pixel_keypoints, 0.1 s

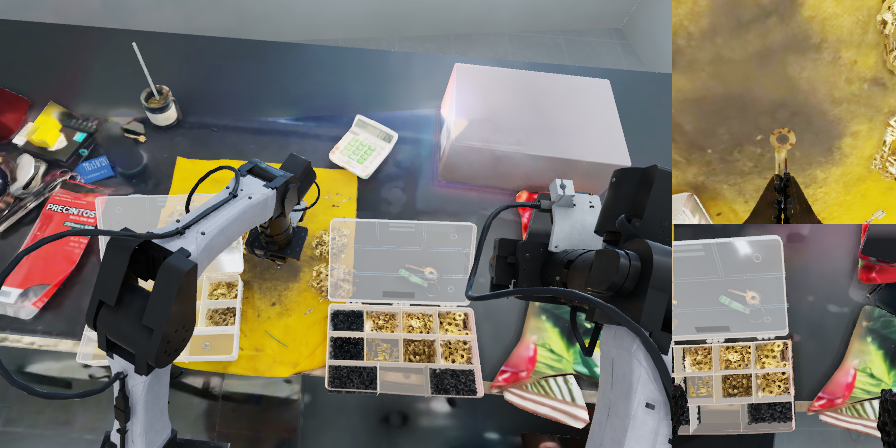R 253 60 533, 3 4 100, 99 12 -4, 94. L -110 69 814, -4 52 86, 97 21 -9, 4. Camera 800, 2 -49 -87

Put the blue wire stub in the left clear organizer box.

R746581500 L427526451439572459430566460
